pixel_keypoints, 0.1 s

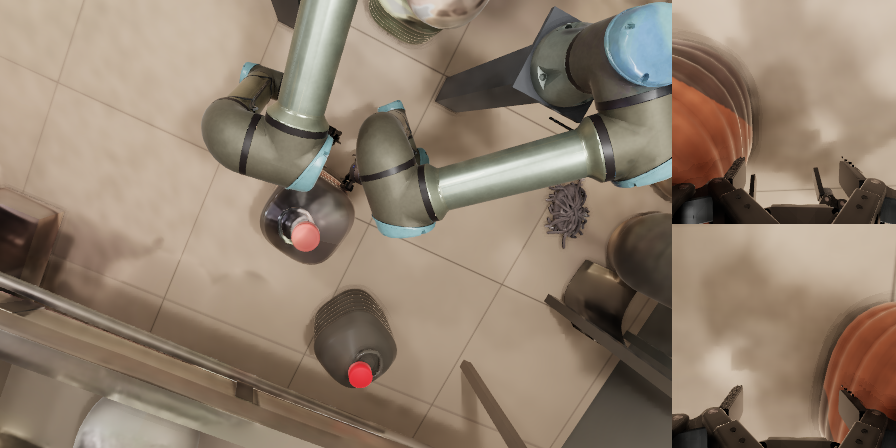R 45 -194 1435, -28 -22 93, -49 87 6, 87. L -16 -230 1359, 30 5 95, 54 -83 -13, 86. Camera 1531, 5 22 -97

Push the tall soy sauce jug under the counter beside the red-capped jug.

R522426495518399495502444495 L481390496503379497484425497
